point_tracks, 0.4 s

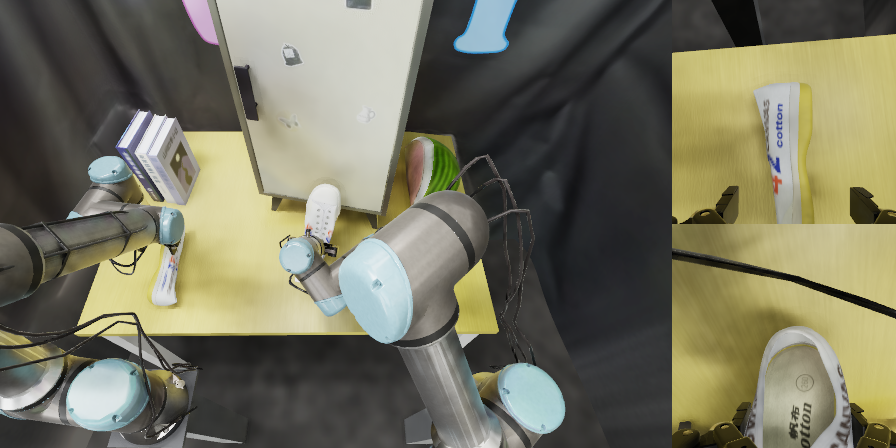R -58 61 1111, 10 -3 99, -98 -19 9, 77. L -498 75 1035, -3 62 79, -100 -9 3, 87. Camera 1053, 1 -54 -84
0: (310.3, 248.3, 0.992)
1: (332.5, 247.5, 1.107)
2: (301.3, 241.2, 1.115)
10: (142.3, 224.3, 0.941)
11: (139.8, 248.9, 1.037)
12: (177.4, 252.5, 1.034)

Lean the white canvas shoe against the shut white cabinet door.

0: (310.7, 246.7, 0.997)
1: (326.2, 244.7, 1.114)
2: (308.1, 241.0, 1.118)
10: (142.3, 224.2, 0.941)
11: (139.8, 248.8, 1.037)
12: (177.4, 252.4, 1.034)
